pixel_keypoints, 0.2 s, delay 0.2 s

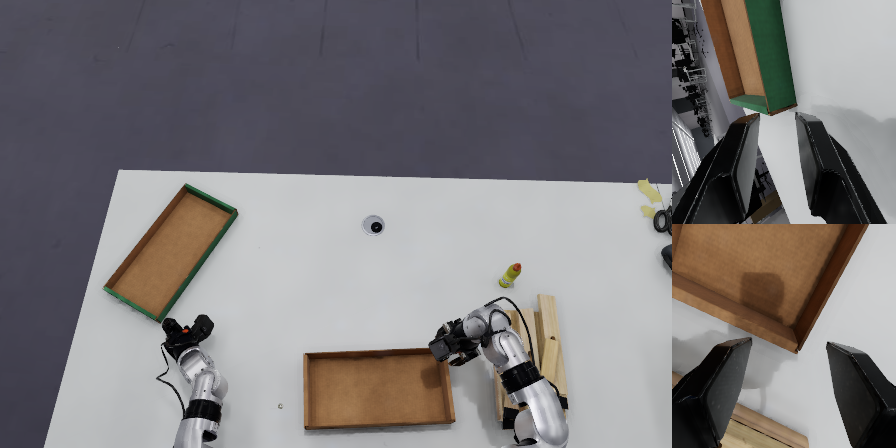R 224 259 1040, -25 50 83, -43 -82 37, 47. L -362 222 1112, -55 -32 77, 38 73 57, 23. Camera 1137, -2 -45 -89

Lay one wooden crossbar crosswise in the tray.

R669694477666726493634695484 L354693500342661502329641498
